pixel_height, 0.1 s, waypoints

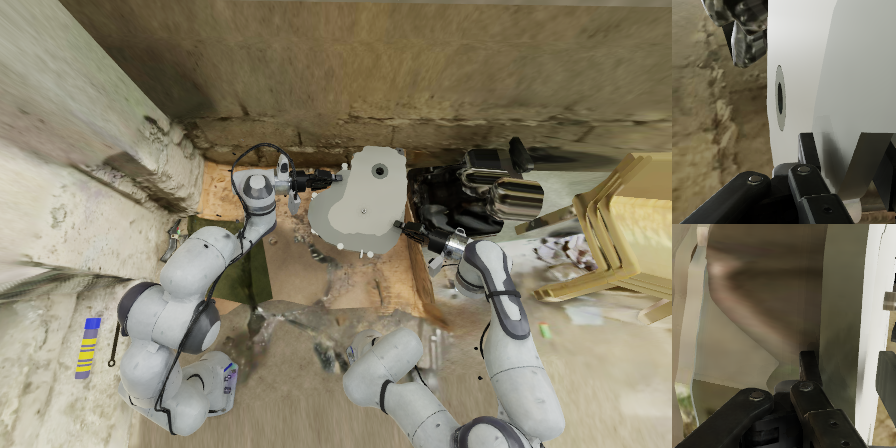R 209 947 256, -84 31 45, -29 -95 11, 34. L 6 933 418, 97 20 13, -20 98 2, 31. Camera 1236, 0 96 27, 100 0 0

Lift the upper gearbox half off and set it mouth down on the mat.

R398226288499500500466 L338180303500501500469
